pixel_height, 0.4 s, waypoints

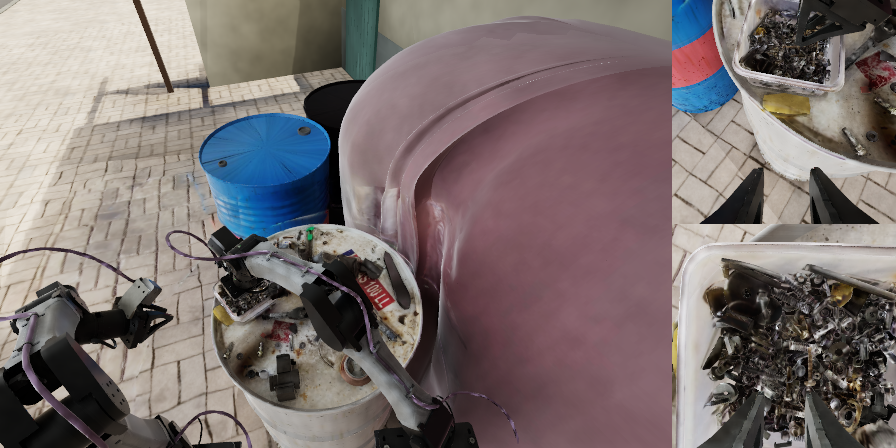R -265 755 493, -30 92 25, 71 4 70, 19. L -404 672 369, 50 67 54, 77 -6 -64, 23. Camera 834, -1 72 70, 100 2 0

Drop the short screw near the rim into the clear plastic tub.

R259269131497518499501 L164315161500500500499
